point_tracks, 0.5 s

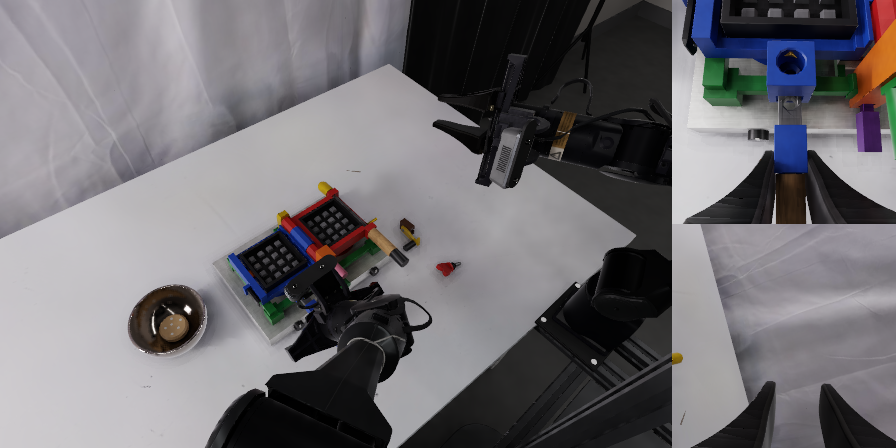R 148 -149 578, -86 -31 42, 8 -88 -47, 27. L -24 146 684, -35 15 93, 78 -51 37, 18. Camera 697, 0 -61 -79
0: (541.5, 132.4, 0.528)
1: (443.3, 130.1, 0.590)
2: (450.6, 94.6, 0.567)
10: (349.0, 321.2, 0.572)
11: (329.8, 309.6, 0.691)
12: (311.0, 323.7, 0.677)

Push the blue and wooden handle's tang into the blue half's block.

0: (541.5, 132.4, 0.529)
1: (443.3, 130.2, 0.590)
2: (450.5, 94.7, 0.567)
10: (347.6, 318.7, 0.576)
11: (324.6, 310.6, 0.691)
12: (313.4, 318.9, 0.683)
